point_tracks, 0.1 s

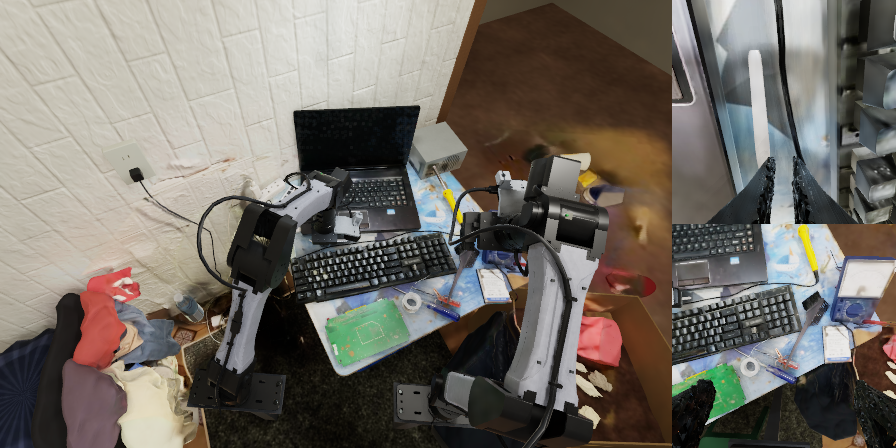R 293 22 687, -1 9 100, 100 6 1, 94. L -34 52 1006, -3 54 84, 4 84 -54, 15. Camera 898, 1 -54 -84
0: (520.4, 231.2, 0.568)
1: (458.3, 233.7, 0.687)
2: (517.1, 237.2, 0.688)
10: (324.2, 218.6, 0.906)
11: (324.1, 247.6, 0.997)
12: (323.9, 237.0, 1.016)

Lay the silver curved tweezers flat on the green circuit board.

0: (520.5, 231.2, 0.568)
1: (458.3, 233.7, 0.687)
2: (517.1, 237.2, 0.688)
10: (324.1, 221.5, 0.903)
11: (324.5, 244.6, 1.005)
12: (324.3, 233.1, 1.019)
